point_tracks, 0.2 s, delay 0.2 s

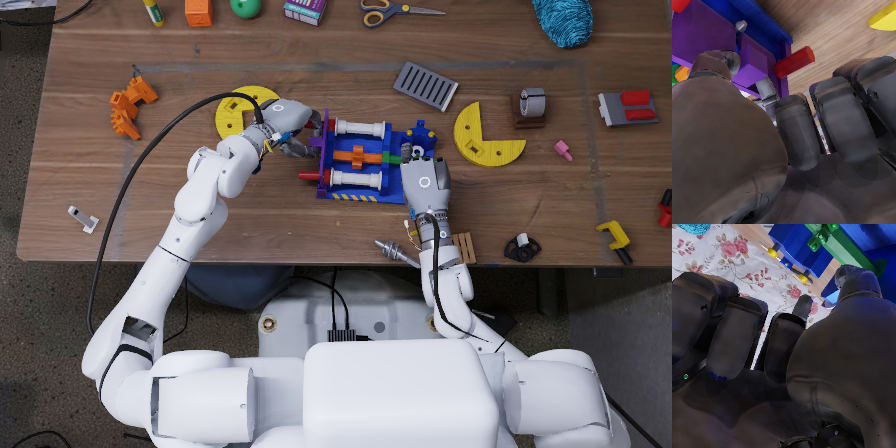R 150 -126 1279, 8 -40 91, -11 91 41, 31, tips -58 -148 230, -56 -187 230, -25 -142 130, -7 -151 124, 12 -154 121. L -42 -167 1279, 29 30 91, 9 -95 28, 19, tips -51 151 225, -52 179 226, -20 146 129, -1 148 123, 18 153 118. Camera 1279, 0 -29 -96
0: (410.8, 182.2, 1.170)
1: (411.2, 150.5, 1.269)
2: (407.3, 174.1, 1.290)
3: (-0.058, -0.148, 0.230)
4: (-0.056, -0.187, 0.230)
5: (-0.025, -0.142, 0.130)
6: (-0.007, -0.151, 0.124)
7: (0.012, -0.154, 0.121)
10: (294.9, 116.0, 1.170)
11: (316.5, 133.9, 1.284)
12: (314.7, 151.5, 1.273)
13: (-0.051, 0.151, 0.225)
14: (-0.052, 0.179, 0.226)
15: (-0.020, 0.146, 0.129)
16: (-0.001, 0.148, 0.123)
17: (0.018, 0.153, 0.118)

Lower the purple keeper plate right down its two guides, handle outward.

0: (410.7, 182.1, 1.170)
1: (411.2, 149.8, 1.269)
2: (407.1, 174.6, 1.290)
4: (-0.055, -0.186, 0.229)
10: (295.7, 118.5, 1.178)
11: (316.9, 140.4, 1.290)
12: (316.0, 149.3, 1.284)
